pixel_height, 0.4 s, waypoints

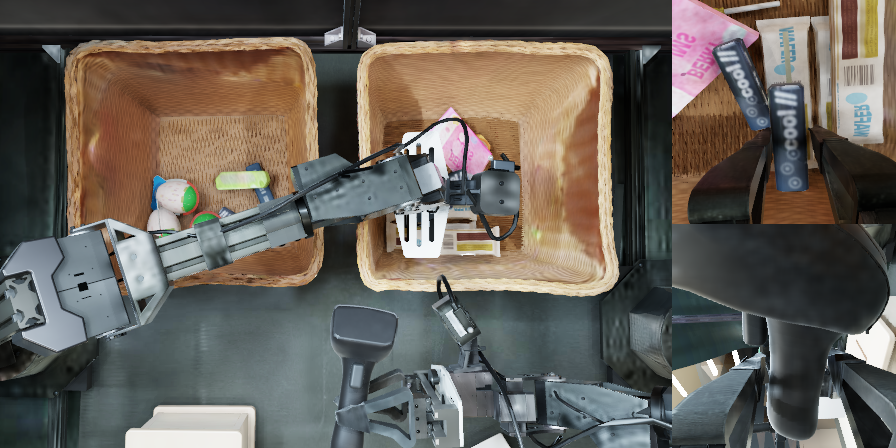R 11 560 -168, -100 2 -1, 2 100 -1, 38. L 126 724 66, 32 95 0, 0 0 -100, 23. Camera 801, 0 100 5, 100 0 0

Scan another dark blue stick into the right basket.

R345409240500500500462 L392196214496520500516
